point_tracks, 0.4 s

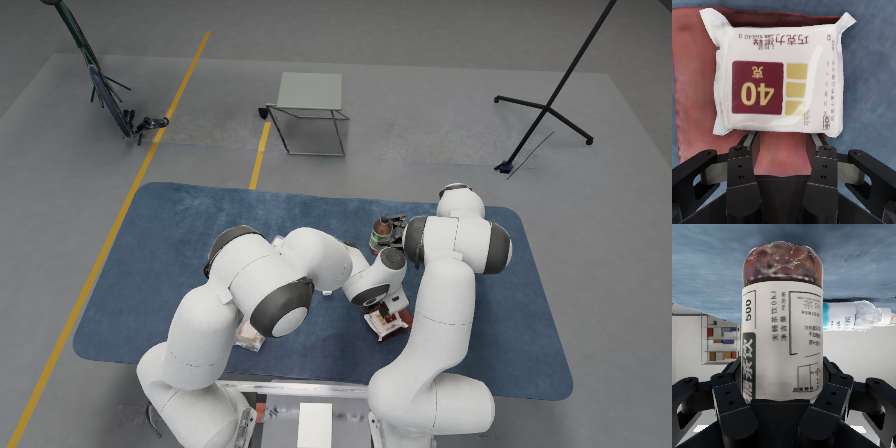R 157 35 1264, -98 10 19, -2 83 -56, 63. L 133 274 1194, -4 57 82, -87 38 -31, 42. Camera 1162, 3 -56 -83
0: (415.3, 230.7, 1.241)
1: (380.1, 224.2, 1.287)
2: (381.1, 243.9, 1.240)
10: (381.2, 291.6, 1.095)
11: (368.0, 310.6, 1.184)
12: (383.7, 302.3, 1.203)

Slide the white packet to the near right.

0: (414.8, 232.3, 1.247)
1: (380.0, 229.9, 1.284)
2: (380.6, 241.8, 1.256)
10: (380.5, 294.1, 1.069)
11: (367.6, 313.2, 1.159)
12: (383.6, 304.5, 1.177)
